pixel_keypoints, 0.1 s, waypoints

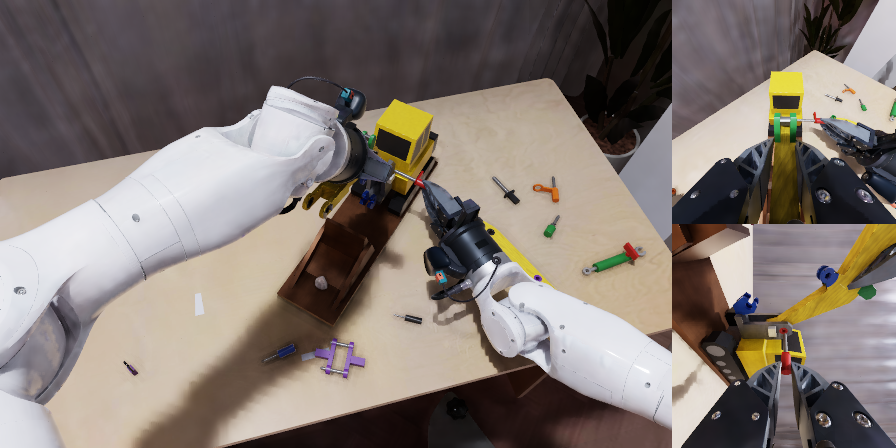R 157 -57 858, -48 -75 46, 2 -54 -84, 11. L 36 -94 773, 34 -5 94, 86 41 -29, 20. Camera 819, 0 -54 -84

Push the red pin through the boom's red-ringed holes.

R638531499593454494595443505 L497396499531407503520400495
